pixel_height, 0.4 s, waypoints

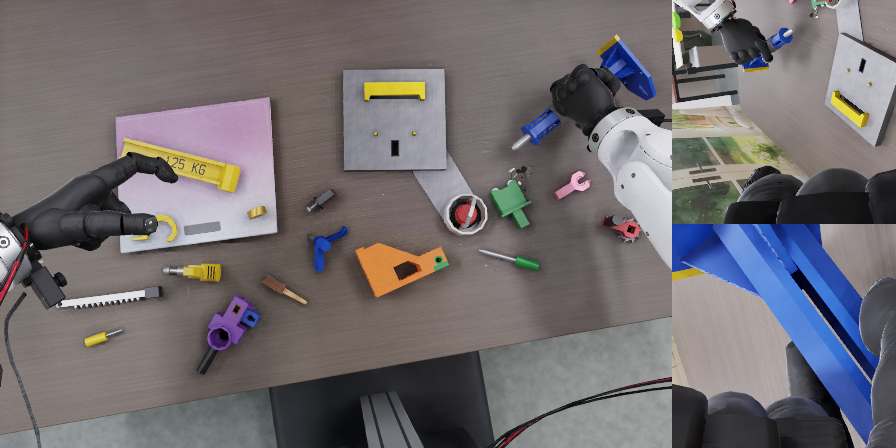R 396 1090 301, 24 95 18, 55 1 -84, 29, tips 8 -122 196, 13 -164 192, -3 -123 118, 10 -123 107, 24 -120 99. L -203 780 71, 99 6 -12, 4 74 68, 73, tips -50 97 200, -41 186 201, -27 122 116, -12 121 111, 6 120 104. Camera 1167, 0 100 8, 100 0 0

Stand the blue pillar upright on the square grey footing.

R551114102480519542471t500500500i500499500 L157216387500500500501t501501500
